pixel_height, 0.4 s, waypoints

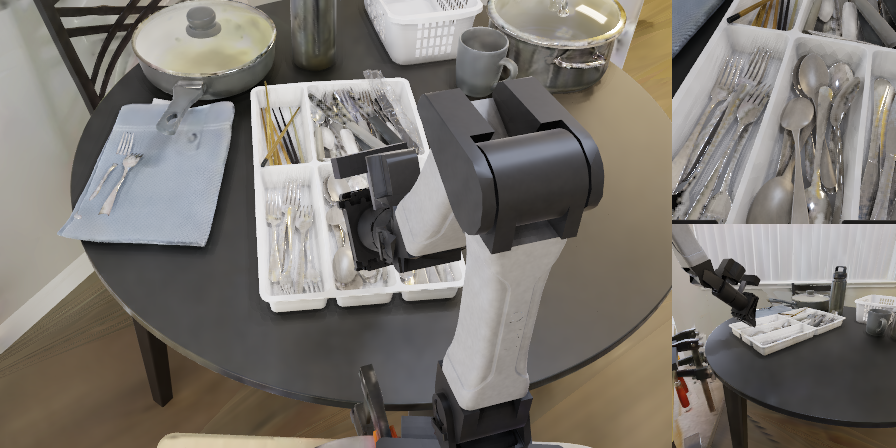R 38 743 675, -28 63 72, 94 2 35, 17. Camera 819, 0 71 70, 100 0 0

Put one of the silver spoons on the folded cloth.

R353224063502504500501
